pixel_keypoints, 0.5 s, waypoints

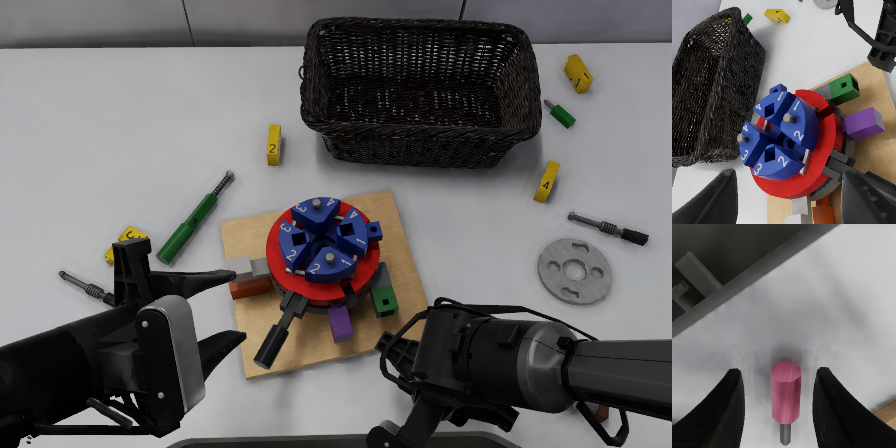R 108 175 671, 9 36 93, -84 -47 27, 31. L -90 68 512, 66 -20 73, 12 98 17, 43. Camera 698, 1 -50 -87

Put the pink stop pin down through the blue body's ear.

R609725523621766521582731519 L249708500395686501383566499
